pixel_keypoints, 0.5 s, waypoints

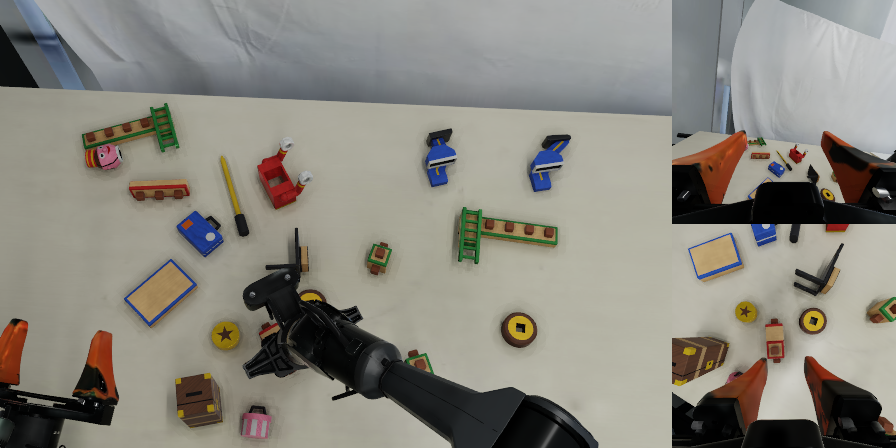R -54 165 925, -17 20 96, 87 -42 24, 50. L -302 123 720, 16 -94 29, 96 8 -25, 100. Camera 989, 0 -46 -89

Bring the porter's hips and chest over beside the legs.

R457686530431711527471677525
